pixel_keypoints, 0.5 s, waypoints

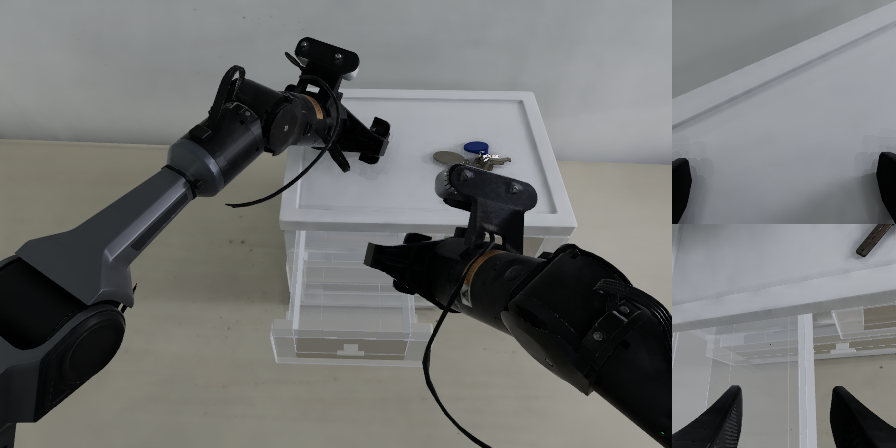R 89 40 535, -24 -6 97, 94 24 25, 45. L 16 -135 704, 41 -14 90, 85 41 -32, 99. Camera 716, 0 -61 -79

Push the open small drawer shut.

R571766411490671426560670429 L471368530545402530473356528
